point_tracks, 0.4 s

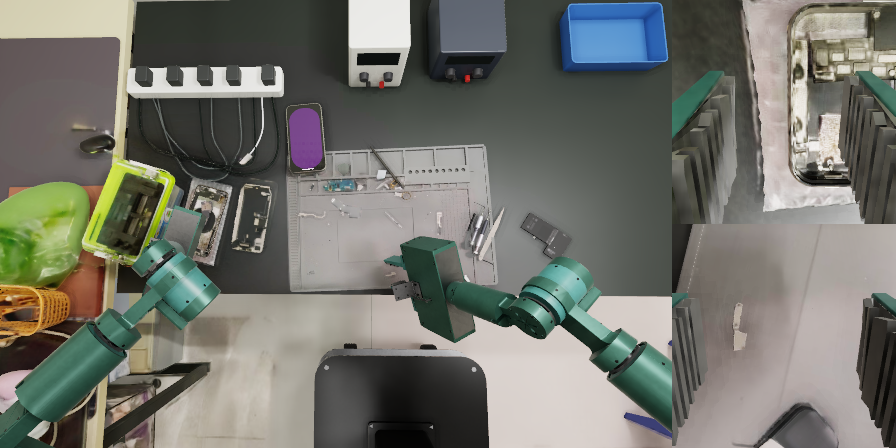R 113 92 750, -40 -7 91, -27 -94 -19, 44. L -289 57 775, -23 5 97, 29 -95 12, 30. Camera 814, -3 -13 -99
0: (436.9, 286.8, 0.640)
1: (400.5, 288.8, 0.756)
2: (392.1, 257.1, 0.743)
10: (176.6, 254.7, 0.659)
11: (190.8, 240.9, 0.778)
12: (182.0, 265.9, 0.772)

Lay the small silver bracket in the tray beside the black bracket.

0: (441.3, 287.0, 0.639)
1: (403.3, 289.9, 0.754)
2: (396.3, 257.2, 0.743)
10: (176.7, 254.7, 0.659)
11: (190.7, 241.3, 0.778)
12: (182.1, 265.6, 0.772)
